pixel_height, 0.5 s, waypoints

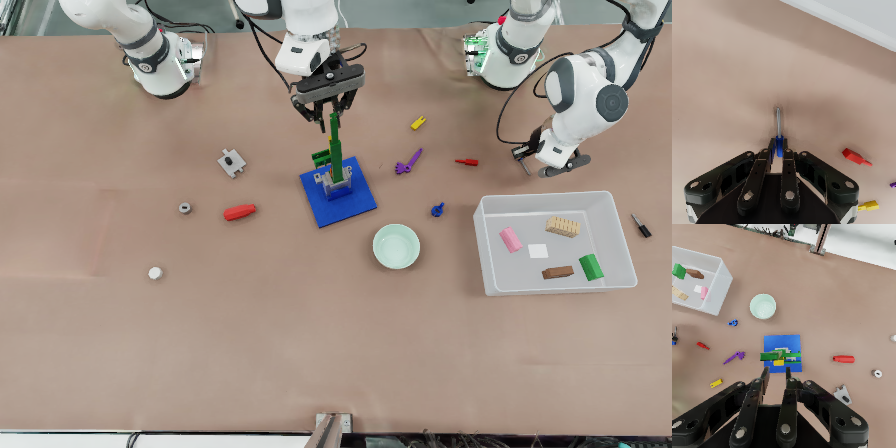R -42 723 498, 8 97 -24, -94 0 -34, 27. L 481 1005 575, -9 97 23, -93 0 -36, 12. Camera 1022, -3 94 35, 100 4 0

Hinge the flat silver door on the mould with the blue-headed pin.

R329123299500500500499 L535156050500469500488
